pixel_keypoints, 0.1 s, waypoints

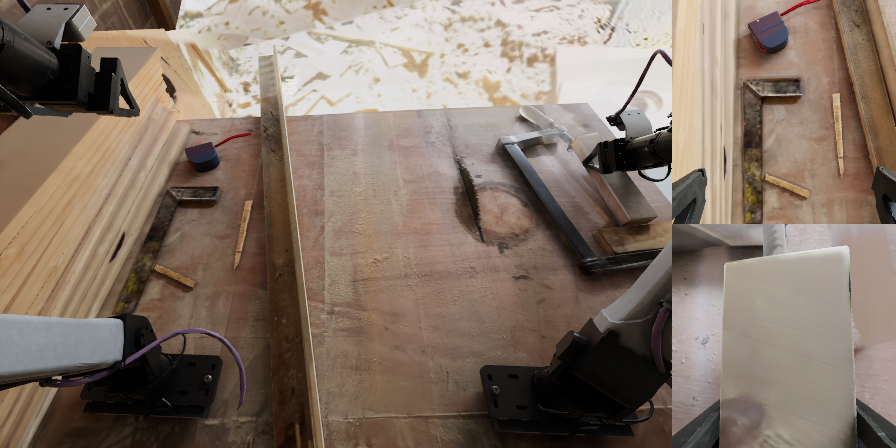R 603 -143 717, -3 0 100, 99 -11 3, 54. L -324 -157 427, 3 8 100, 100 2 -3, 89. Camera 562, -2 -59 -81

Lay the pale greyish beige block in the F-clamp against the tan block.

R806398535747423528761421528 L167247501300328500226327501
